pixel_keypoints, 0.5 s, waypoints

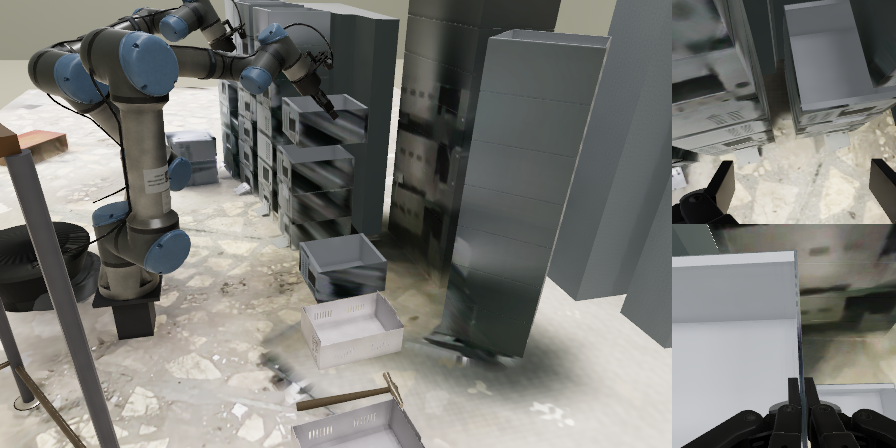R -7 -338 1514, 56 58 59, 35 48 -80, 5. L -314 -487 1693, 44 74 51, 23 46 -86, 88. Camera 910, 3 -89 -45

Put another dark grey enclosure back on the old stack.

R467312571487350564489353570
